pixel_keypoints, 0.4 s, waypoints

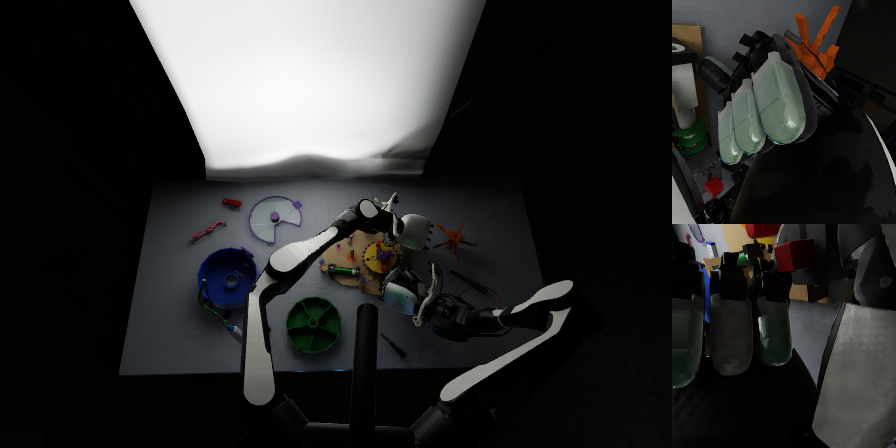R 188 147 1218, 3 1 100, 99 11 -3, 31, tips 44 98 65, 48 45 74, 19 76 -1, 32 72 -13, 47 73 -29. L 206 48 1277, 1 43 90, 99 14 -7, 21, tips 15 -94 65, 20 -50 71, 9 -76 -4, 27 -74 -14, 44 -77 -30. Camera 1209, 0 -42 -91

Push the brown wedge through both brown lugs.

R571584499555575499576579500t500501500i500500500 L574498500576525500559523500t500500500i500499500l500500500
